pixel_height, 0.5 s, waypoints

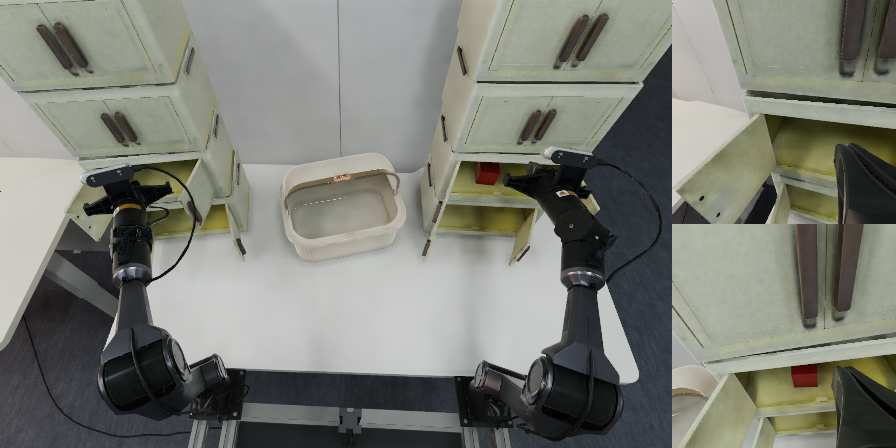R 401 615 527, 4 37 93, 99 14 -10, 0. L -471 641 528, -43 28 86, 90 10 42, 0. Camera 1024, -2 84 54, 100 2 0

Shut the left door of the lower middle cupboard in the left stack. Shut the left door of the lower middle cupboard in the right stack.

R520177394503498498500 L121191367504498503500
